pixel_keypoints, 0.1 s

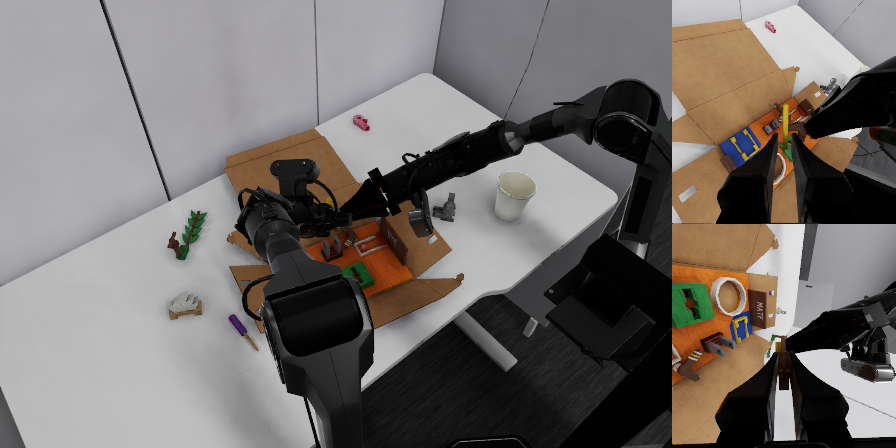R 25 -19 950, -87 47 12, -32 -38 -87, 12. L -21 -5 944, 34 3 94, 94 0 -34, 15. Camera 879, 0 -64 -76

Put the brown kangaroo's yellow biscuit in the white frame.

R575435500516487494512480506 L459491497498495497477495498
